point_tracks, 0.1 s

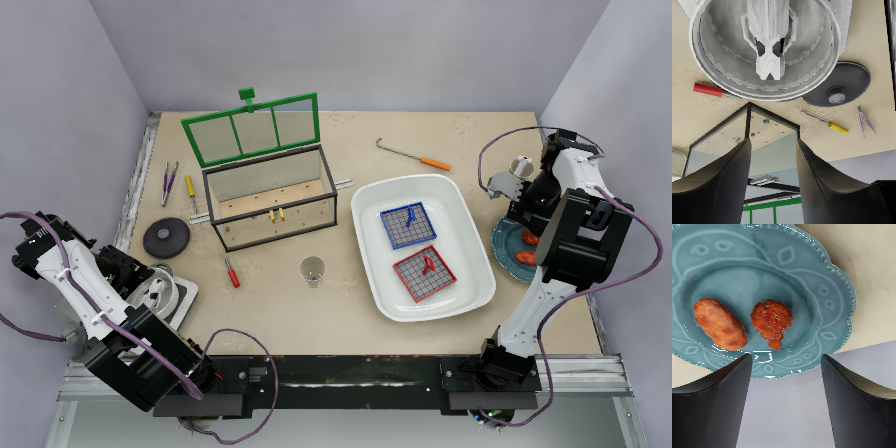R 480 -4 1031, 0 46 89, 39 -82 43, 57. L -394 95 875, 7 34 94, -87 -44 22, 36. Camera 976, 0 -47 -88
0: (560.4, 196.3, 0.924)
1: (534.2, 235.8, 1.014)
2: (540.4, 209.5, 1.047)
10: (107.7, 254.7, 0.763)
11: (130.6, 264.5, 0.882)
12: (151.9, 277.4, 0.869)

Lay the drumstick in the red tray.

0: (554.5, 206.2, 0.939)
1: (529.8, 244.6, 1.028)
2: (534.9, 217.6, 1.062)
10: (111.0, 246.7, 0.732)
11: (134.2, 256.8, 0.851)
12: (153.8, 273.4, 0.837)
